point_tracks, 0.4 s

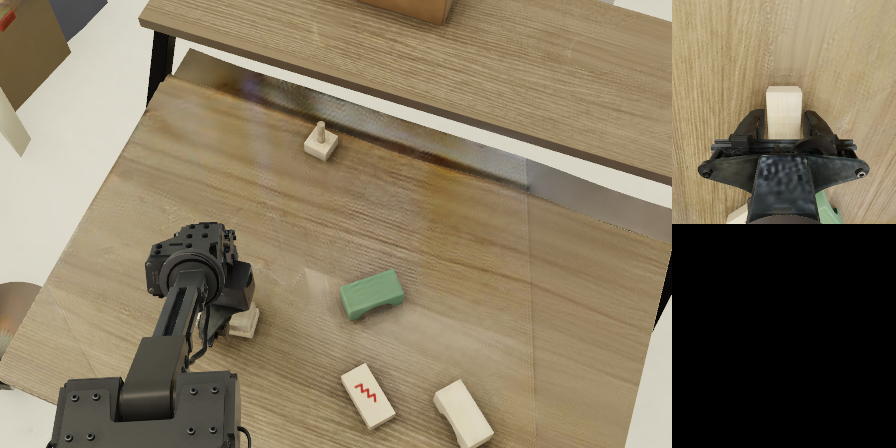R -117 88 870, 0 45 89, 21 -87 44, 40. Camera 847, 0 -45 -89
0: (207.3, 261.4, 0.763)
1: (215.1, 336.3, 0.857)
2: (230.7, 283.1, 0.883)

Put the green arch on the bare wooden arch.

0: (225.0, 241.2, 0.733)
1: (231.8, 326.5, 0.825)
2: (245.1, 258.3, 0.857)
